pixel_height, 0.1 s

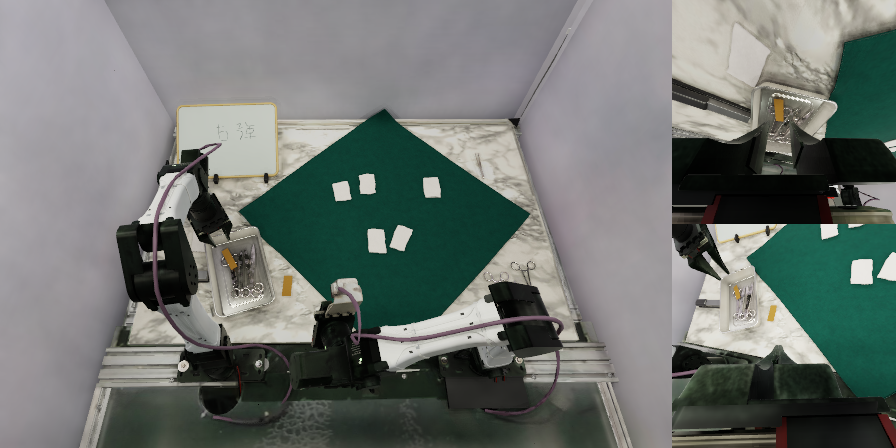R -34 808 235, -30 46 84, 94 29 18, 0. L -303 875 454, -5 100 7, 85 0 53, 35. Camera 950, 0 87 49, 100 0 0

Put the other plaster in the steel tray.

R316310139501496495500 L235243100499518500501
